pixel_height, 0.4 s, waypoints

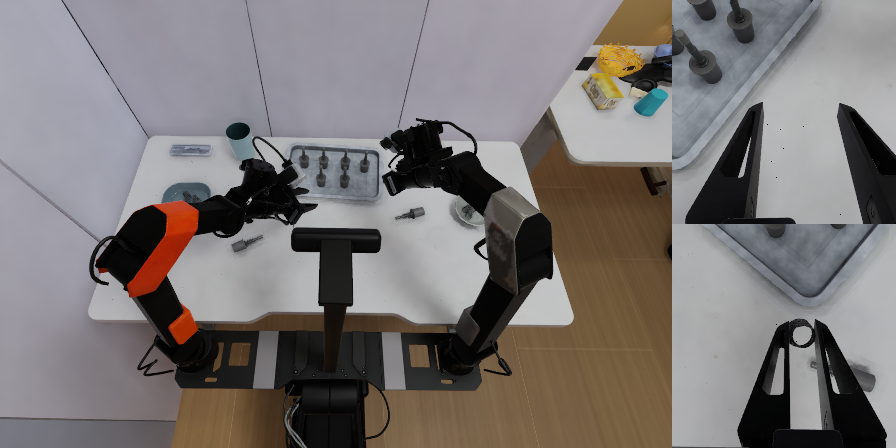R 140 694 527, -37 77 52, 82 0 58, 15. L -52 741 492, 69 56 46, 53 4 -84, 43. Camera 873, 2 87 49, 100 -2 0

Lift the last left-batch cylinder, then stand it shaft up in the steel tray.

R412182164499502499485 L298203125487500524505
